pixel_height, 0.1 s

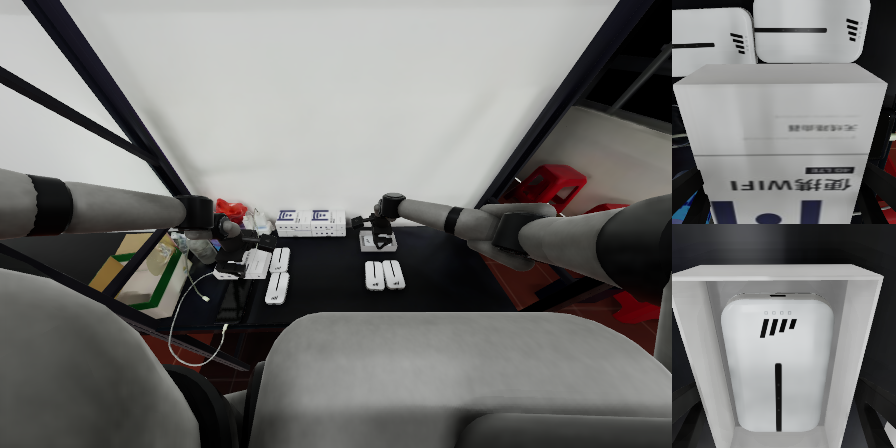R 169 577 485, 2 100 1, 0 -1 100, 89. L -268 484 312, 0 100 1, 1 1 -100, 86. Base. Camera 609, 0 72 70, 100 0 0

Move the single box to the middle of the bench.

R378239029500500500501 L246262125500500500494 B500500500
